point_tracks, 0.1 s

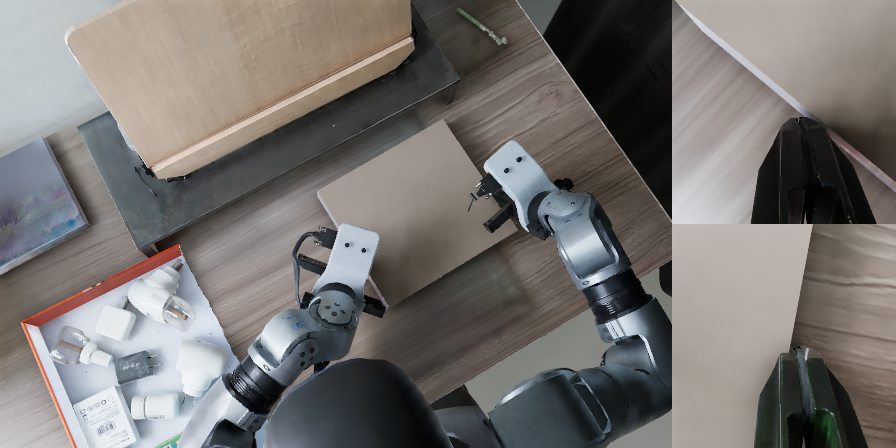R 216 -38 992, -33 -22 92, 77 -63 13, 0. L 17 46 976, 16 -42 89, 95 32 -1, 0. Camera 975, 0 -25 -97
0: (552.6, 213.3, 0.881)
1: (493.0, 199.8, 0.990)
2: (504.1, 190.4, 0.993)
10: (334.7, 306.9, 0.869)
11: (356.5, 261.5, 0.976)
12: (342.0, 256.6, 0.976)

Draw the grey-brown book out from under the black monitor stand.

0: (566.0, 215.1, 0.882)
1: (504.2, 202.4, 0.991)
2: (515.3, 193.2, 0.994)
10: (351.3, 304.9, 0.868)
11: (380.9, 261.6, 0.972)
12: (366.8, 255.5, 0.974)
